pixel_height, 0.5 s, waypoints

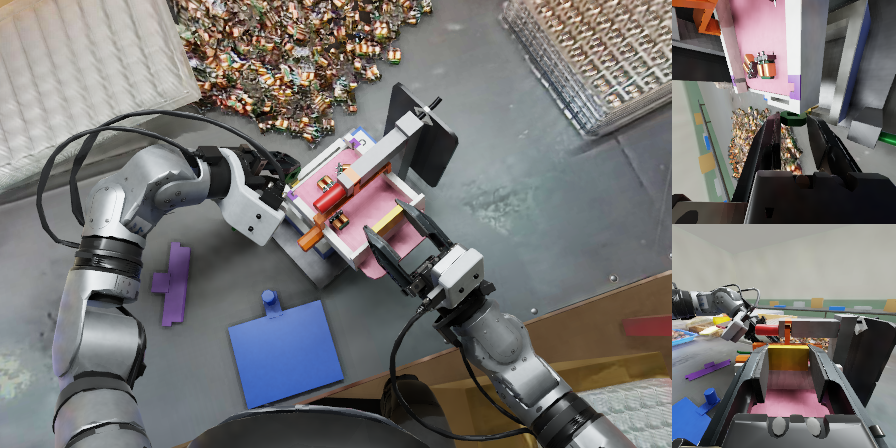R 55 567 172, -66 -15 73, 74 -1 67, 40. L -62 638 255, 67 68 30, -50 71 -49, 27. Camera 718, 0 96 28, 100 0 0

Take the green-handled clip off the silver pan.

R387221151500500500460 L284165106500500500473
